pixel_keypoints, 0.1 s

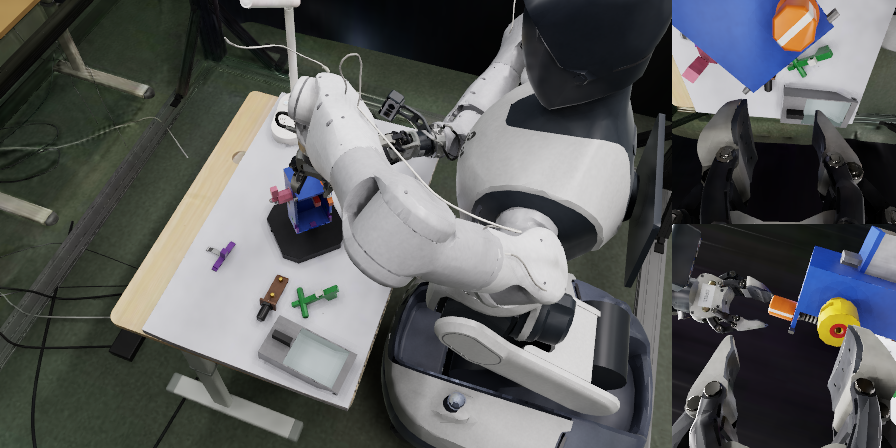R 68 -153 1256, -92 19 -35, -25 40 88, 69. L -42 -69 1146, -9 48 87, 94 32 -8, 43. Camera 1244, 0 -54 -84

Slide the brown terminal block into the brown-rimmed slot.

R580382500538376498525410502 L478417499491475500458459499
